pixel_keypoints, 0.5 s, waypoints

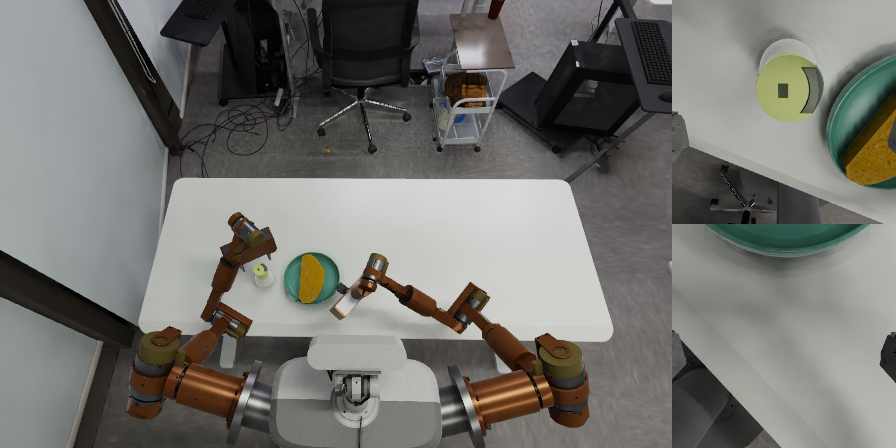R 33 251 1358, -19 31 93, 66 -66 35, 84. L -263 127 1359, 2 48 88, 89 -40 20, 83. Camera 1411, -2 -49 -87

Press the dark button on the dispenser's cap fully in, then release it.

done
